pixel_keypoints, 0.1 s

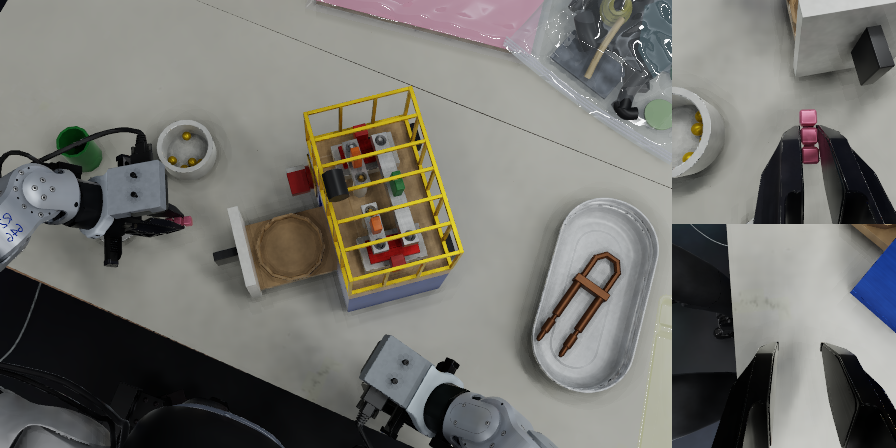R 43 161 865, -57 -14 81, 52 -83 22, 24. L -180 -3 910, 69 15 71, 10 95 -29, 9. Camera 940, 0 -26 -97

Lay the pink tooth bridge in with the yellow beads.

R618782500529757499552698501 L240438504338468508335444505
